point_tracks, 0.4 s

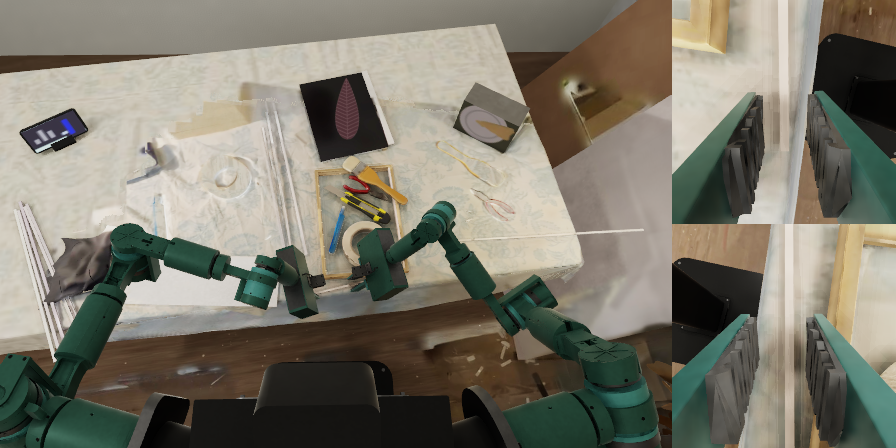R 49 151 1167, -49 46 74, -24 -89 39, 23. L -60 174 1159, 25 33 91, 25 89 -39, 22. Camera 1155, 1 -40 -92
0: (381.5, 264.5, 1.078)
1: (357.4, 291.1, 1.159)
2: (353.0, 275.2, 1.176)
10: (297.3, 282.4, 1.050)
11: (314.5, 300.2, 1.151)
12: (310.7, 284.8, 1.167)

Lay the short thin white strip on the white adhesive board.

0: (381.0, 265.1, 1.083)
1: (357.0, 291.3, 1.163)
2: (352.8, 276.1, 1.180)
10: (297.4, 283.1, 1.054)
11: (314.4, 300.6, 1.156)
12: (310.8, 285.4, 1.172)
